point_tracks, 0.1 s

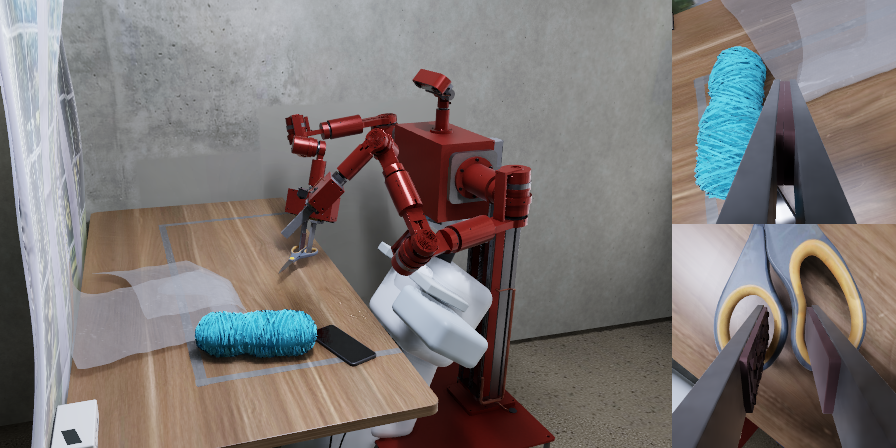R -93 71 1971, -16 98 9, -85 -19 49, 20. L -114 18 1540, -69 71 12, -2 -18 98, 0. Camera 793, 0 -94 -34
0: (311.7, 208.6, 1.960)
1: (310.9, 248.8, 1.961)
2: (300.0, 246.1, 1.981)
10: (322.8, 195.6, 1.526)
11: (288.1, 230.9, 1.550)
12: (287.6, 232.5, 1.530)

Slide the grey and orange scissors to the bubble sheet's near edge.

0: (309.5, 213.6, 1.914)
1: (308.1, 254.3, 1.918)
2: (301.9, 253.4, 1.924)
10: (303.8, 205.5, 1.552)
11: (270.5, 239.9, 1.580)
12: (269.9, 242.0, 1.560)
